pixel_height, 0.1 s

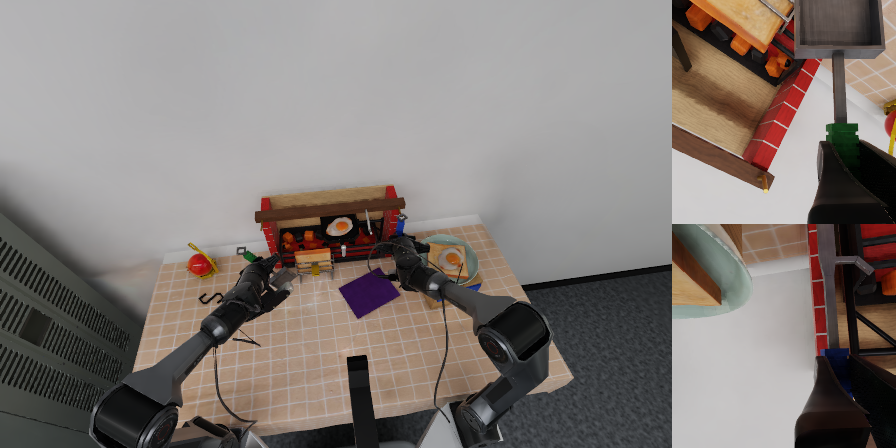R 160 746 581, 4 51 86, -100 -2 6, 18. L -231 727 483, -12 59 80, -78 44 -44, 18. Camera 939, -2 76 65, 100 3 0

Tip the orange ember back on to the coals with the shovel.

R399237193500500500482 L262258217503528538482
